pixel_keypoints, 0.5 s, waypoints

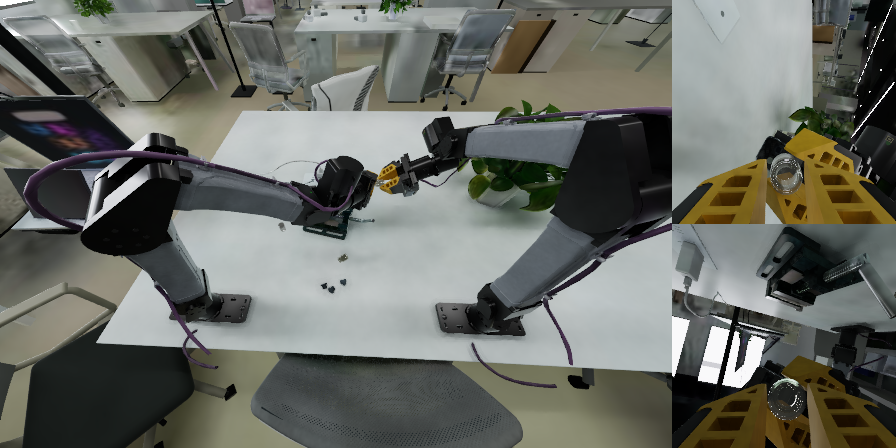R 137 -120 552, -88 28 38, 15 93 -33, 21. L 103 -118 544, 62 -40 67, 17 -77 -61, 19. Camera 554, -2 -55 -83

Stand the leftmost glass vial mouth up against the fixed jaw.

R590415500544424508549455491 L511458500537432505533446495
